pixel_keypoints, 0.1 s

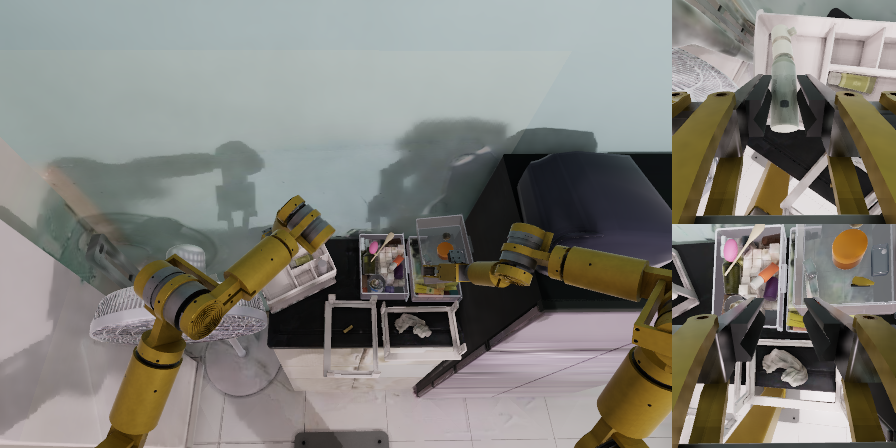R 266 129 1129, -17 9 98, 99 4 16, 34. L -181 104 1155, -25 36 90, 81 -43 39, 22. Camera 1273, 1 -50 -87

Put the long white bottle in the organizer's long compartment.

R615571500586570500606570501 L442545531442559526432566529
